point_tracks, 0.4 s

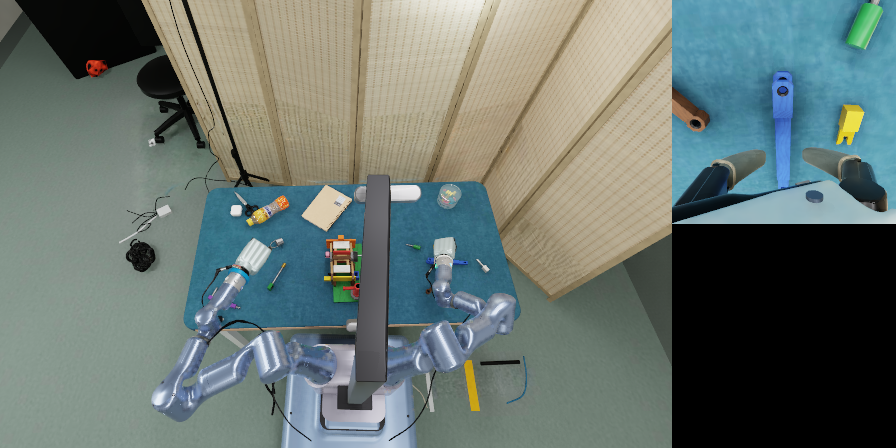R 445 136 1461, 23 49 84, 5 -87 49, 30, tips -6 70 133, -4 124 141, -12 86 85, -30 86 81, -49 91 78. L -261 124 1236, -4 19 98, 50 -85 18, 21, tips -8 72 134, -6 118 141, 5 86 85, 23 87 81, 41 93 78. Camera 1403, -1 -49 -87
0: (443.0, 244.0, 1.360)
1: (442.8, 262.1, 1.449)
2: (441.6, 251.1, 1.474)
3: (-0.006, 0.070, 0.133)
4: (-0.004, 0.124, 0.141)
5: (-0.012, 0.086, 0.085)
6: (-0.030, 0.086, 0.081)
7: (-0.049, 0.091, 0.078)
10: (255.9, 255.8, 1.118)
11: (265.5, 254.1, 1.240)
12: (259.2, 264.0, 1.232)
13: (-0.008, 0.072, 0.134)
14: (-0.006, 0.118, 0.141)
15: (0.005, 0.086, 0.085)
16: (0.023, 0.087, 0.081)
17: (0.041, 0.093, 0.078)

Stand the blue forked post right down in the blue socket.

0: (441.6, 247.4, 1.383)
1: (441.5, 265.3, 1.471)
2: (440.3, 254.2, 1.496)
10: (255.4, 255.9, 1.119)
11: (265.4, 253.4, 1.241)
12: (258.3, 264.9, 1.233)
13: (-0.008, 0.073, 0.133)
14: (-0.006, 0.118, 0.140)
